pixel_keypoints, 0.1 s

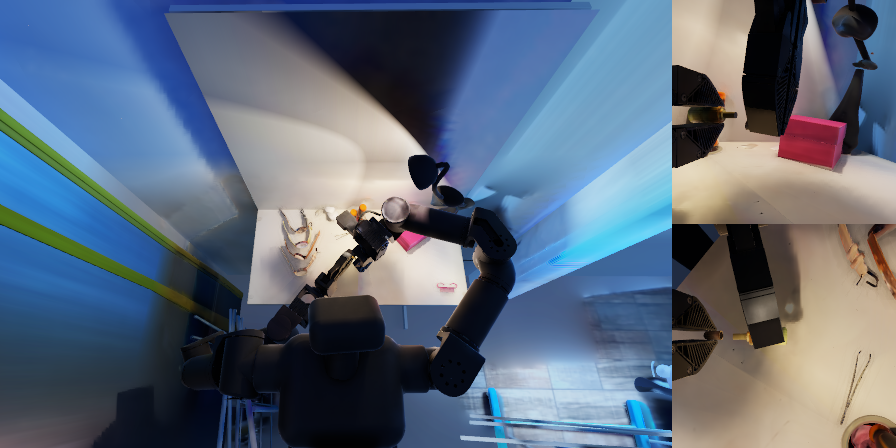R 91 144 1146, -2 46 89, 77 -56 31, 7. L 49 107 1172, 60 -70 37, 8 52 85, 15. Camera 1198, -1 -40 -92

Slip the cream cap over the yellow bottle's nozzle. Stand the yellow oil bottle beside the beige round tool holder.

R530543501525566502529562499 L493586502514548496514545506
